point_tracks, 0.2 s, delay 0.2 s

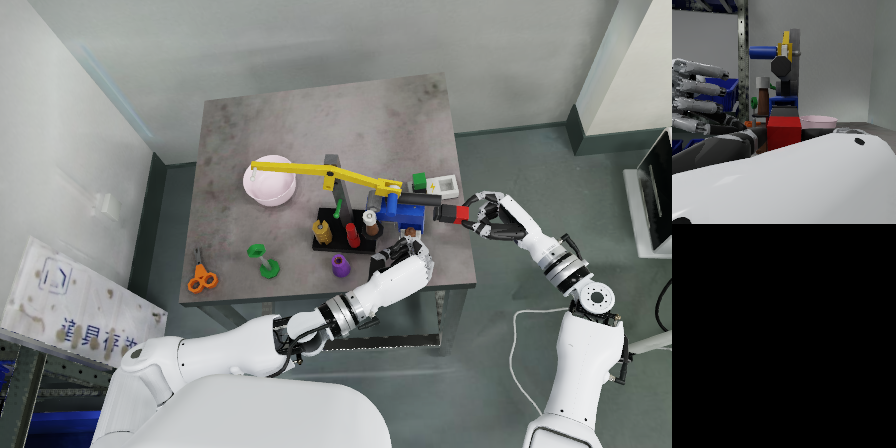R 235 -17 884, -98 -17 -10, 11 -90 42, 24, tips -39 127 189, -45 170 207, -50 121 152, -70 125 143, -91 130 136. L 132 45 894, 29 -57 77, 94 1 -34, 28, tips 21 96 202, 22 161 214, 33 118 159, 55 122 155, 77 127 151. Camera 908, -15 -45 -88
0: (525.4, 225.6, 0.896)
1: (463.8, 225.5, 0.875)
2: (463.8, 204.2, 0.894)
3: (-0.039, 0.127, 0.189)
4: (-0.045, 0.170, 0.207)
5: (-0.050, 0.121, 0.152)
6: (-0.070, 0.125, 0.143)
7: (-0.091, 0.130, 0.136)
10: (394.5, 291.9, 0.801)
11: (419.9, 248.5, 0.886)
12: (394.2, 247.8, 0.902)
13: (0.021, 0.096, 0.202)
14: (0.022, 0.161, 0.214)
15: (0.033, 0.118, 0.159)
16: (0.055, 0.122, 0.155)
17: (0.077, 0.127, 0.151)

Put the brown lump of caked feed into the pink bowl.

0: (525.5, 225.6, 0.896)
1: (463.9, 219.6, 0.880)
2: (463.8, 209.9, 0.888)
10: (393.1, 284.9, 0.806)
11: (422.4, 241.9, 0.886)
12: (393.7, 241.4, 0.907)
